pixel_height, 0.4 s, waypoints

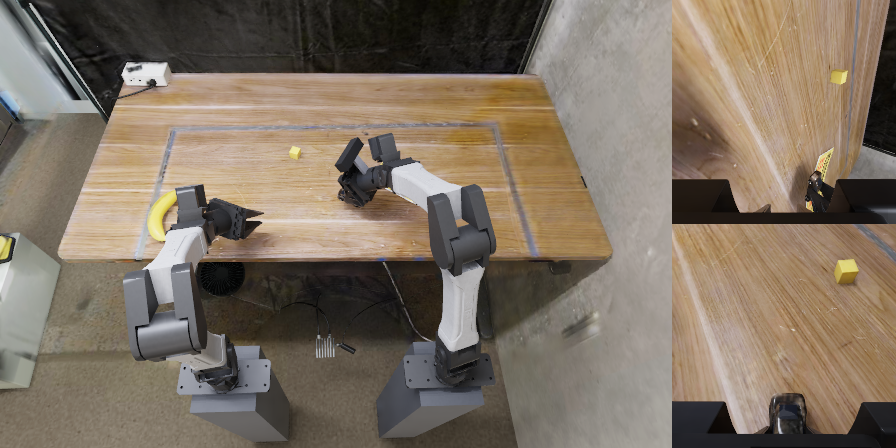R 56 908 646, -63 70 33, 45 -2 89, 29. L -176 854 541, 38 64 67, 20 -76 62, 23. Camera 965, 1 85 52, 100 -2 0

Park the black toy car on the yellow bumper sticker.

R391175054499512499471 L259218111500500500501
